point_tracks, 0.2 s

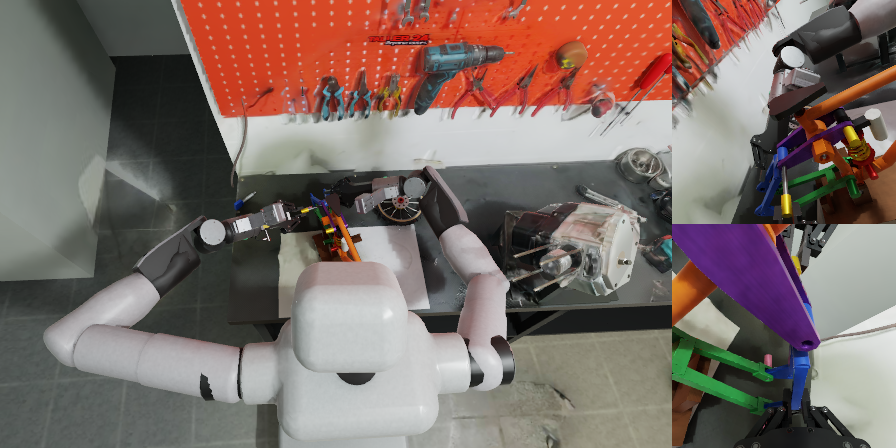R -21 -86 1214, -93 8 36, -20 -93 -30, 9. L -96 -32 1108, 75 -23 62, 31 95 -1, 11. Camera 1152, 1 -47 -88
0: (368.0, 190.1, 1.171)
1: (330.0, 199.4, 1.218)
2: (328.0, 189.9, 1.210)
10: (261.9, 222.4, 1.034)
11: (302.1, 217.4, 1.108)
12: (298.6, 206.6, 1.108)

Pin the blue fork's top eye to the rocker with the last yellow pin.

0: (368.0, 190.1, 1.172)
1: (329.7, 197.9, 1.217)
2: (328.3, 191.4, 1.211)
10: (262.7, 222.2, 1.035)
11: (302.3, 215.3, 1.108)
12: (300.0, 208.3, 1.109)
